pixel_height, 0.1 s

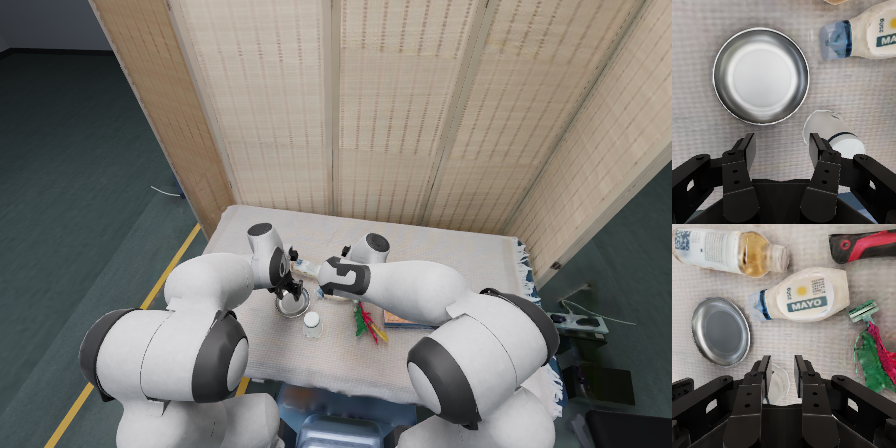R -7 948 496, -33 94 6, 92 34 -18, 22. L -178 959 480, 12 98 -13, 97 -14 -17, 49. Camera 1091, -1 76 64, 100 1 0

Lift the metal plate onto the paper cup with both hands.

R328289140500500500501 L282291131502500493473
